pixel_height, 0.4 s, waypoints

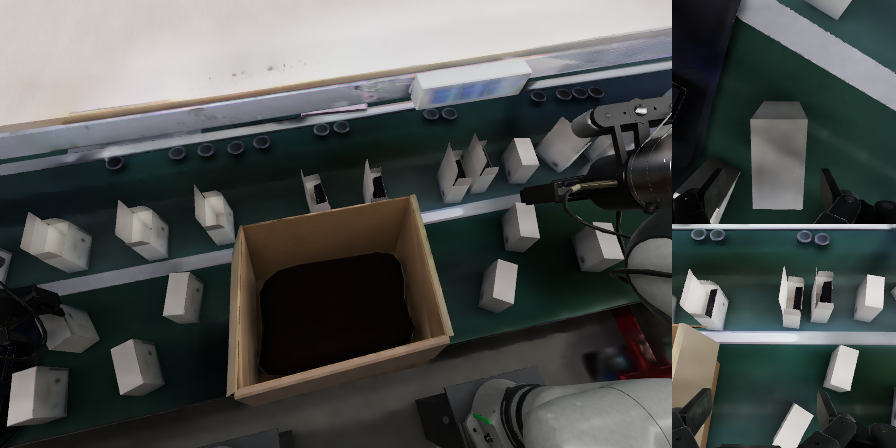R 357 471 297, -9 89 44, 98 1 18, 89. L -630 727 121, 2 100 -1, 76 0 66, 80. Camera 852, 0 89 45, 100 0 0

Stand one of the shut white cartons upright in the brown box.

L055327095501501502501
